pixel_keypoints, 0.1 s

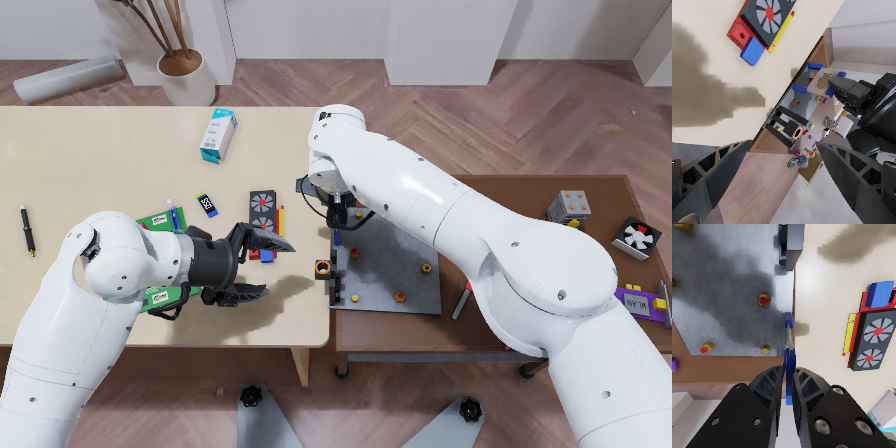R 3 -45 858, 2 26 96, -100 -5 3, 8. L -104 75 747, 72 14 68, 47 -82 -33, 83. Camera 814, 0 -51 -86

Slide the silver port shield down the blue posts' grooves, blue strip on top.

R500437513507471511496470511 L372559500452528499424605501
